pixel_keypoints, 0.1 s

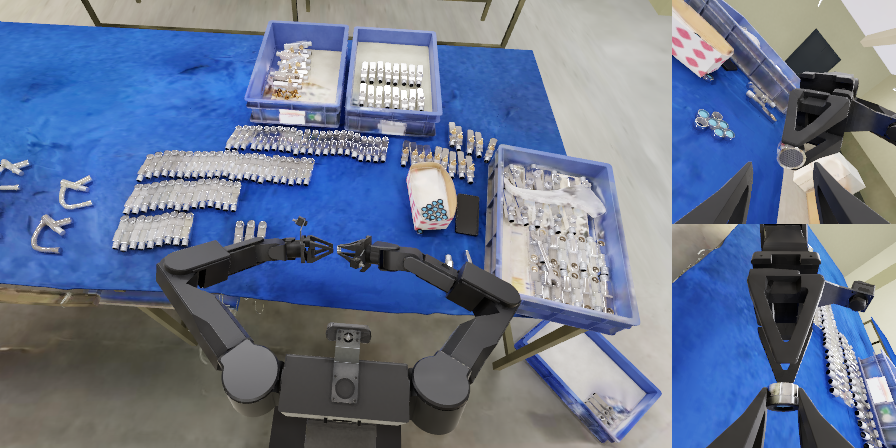R 17 83 1175, -90 -11 43, 0 -97 -25, 21. L -21 78 1183, 100 -1 4, 4 24 -97, 44. Camera 1220, 1 -52 -86

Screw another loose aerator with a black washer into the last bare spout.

R540547499504546498504531500 L456537500494542496493531504
